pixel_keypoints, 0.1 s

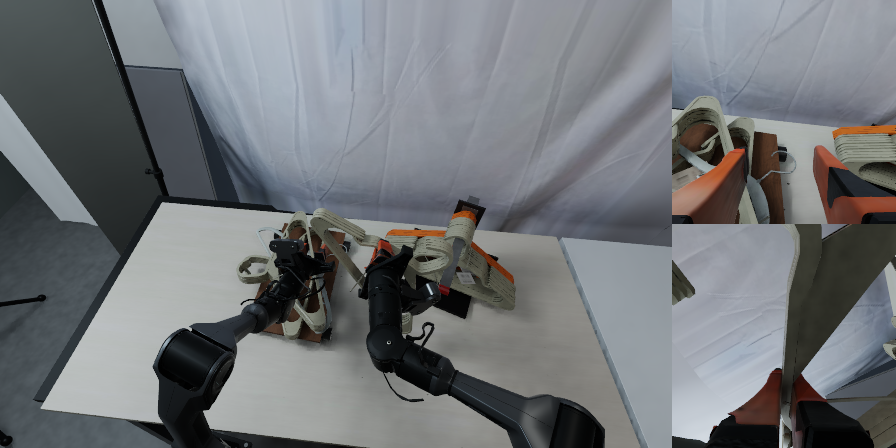R 97 48 729, 7 -70 71, -45 61 65, 5. L -55 65 943, 36 -50 79, 92 2 -40, 50. Camera 946, 2 -66 -75

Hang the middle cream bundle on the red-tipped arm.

R550644487548563497545572491 L453566498486532507460531507
